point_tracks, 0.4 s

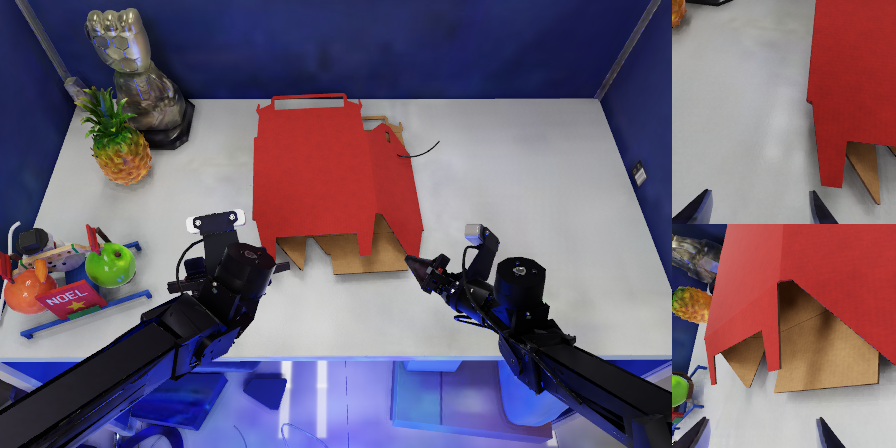R 133 69 817, -63 -38 67, 58 34 74, 49. L -162 48 779, -15 -37 92, 98 -16 10, 46. Camera 846, 0 -52 -85
0: (480.2, 302.8, 0.736)
1: (408.5, 260.7, 0.791)
2: (428.3, 272.6, 0.842)
10: (227.5, 294.1, 0.669)
11: (252.3, 251.8, 0.782)
12: (209.3, 258.9, 0.775)

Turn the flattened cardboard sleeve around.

0: (509.0, 304.2, 0.743)
1: (433.7, 262.2, 0.784)
2: (445.8, 276.2, 0.840)
10: (265.4, 294.5, 0.684)
11: (286.3, 252.3, 0.797)
12: (242.2, 259.1, 0.791)
